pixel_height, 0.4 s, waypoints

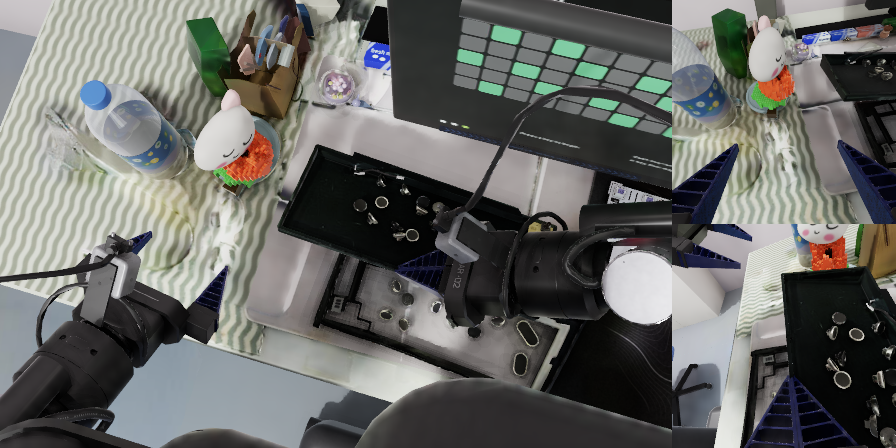R -3 771 123, -87 48 13, 28 26 92, 2. L -260 725 139, 34 55 76, 91 2 -42, 103. Camera 866, -11 97 23, 99 11 0

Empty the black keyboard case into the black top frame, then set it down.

R402311115495500508498 L185255141500500500500
